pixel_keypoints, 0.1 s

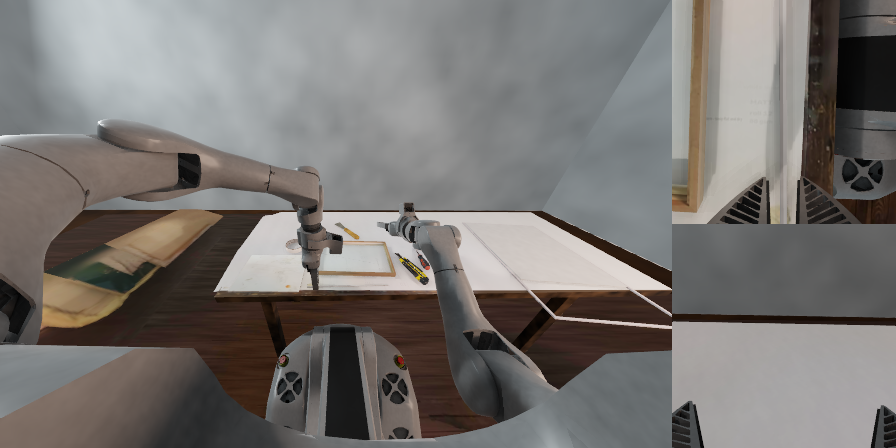R 258 1 871, 0 -8 100, 100 1 0, 119. L -73 216 682, 0 86 50, 5 50 -86, 20. Base. Camera 547, 0 -86 -50

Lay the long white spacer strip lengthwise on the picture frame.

R564504500 L478551502480593509480585495
